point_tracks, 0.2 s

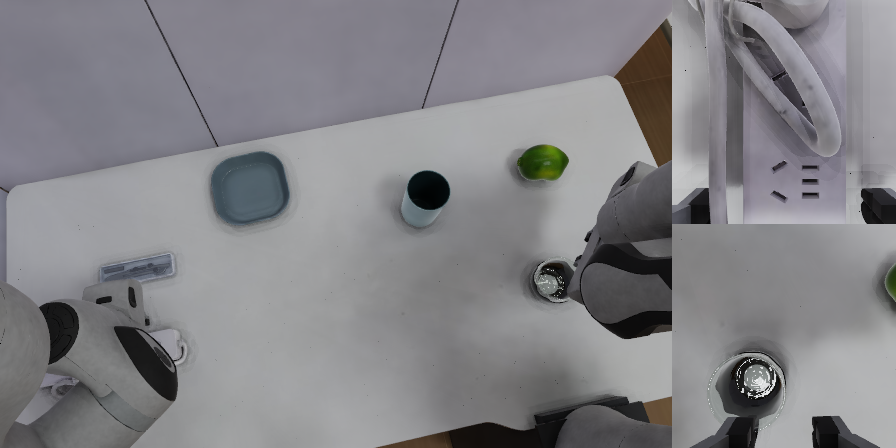R 386 39 741, 0 31 95, 51 -82 27, 32. L -310 203 786, -1 31 95, -20 -93 30, 77. Camera 835, 0 -31 -95
0: (634.2, 225.7, 0.627)
1: (581.9, 264.1, 0.734)
2: (594.3, 235.8, 0.748)
10: (113.0, 343.9, 0.671)
11: (142.5, 319.5, 0.800)
12: (147.5, 379.9, 0.771)

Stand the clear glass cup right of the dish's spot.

0: (620.8, 232.2, 0.657)
1: (572.6, 268.1, 0.764)
2: (584.7, 240.8, 0.778)
10: (101.4, 338.0, 0.637)
11: (137.8, 312.2, 0.766)
12: (138.3, 375.6, 0.737)
